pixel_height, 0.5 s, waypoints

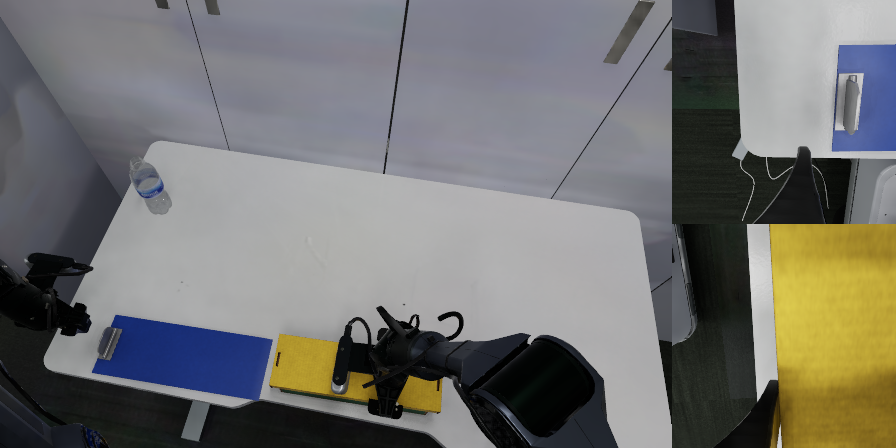R 89 873 216, 2 100 8, 16 -9 98, 91. L -479 832 298, 1 100 8, 99 0 -15, 59. Camera 958, 0 85 52, 100 0 0

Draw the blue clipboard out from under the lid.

R386378078500501500497 L066324127500500500501
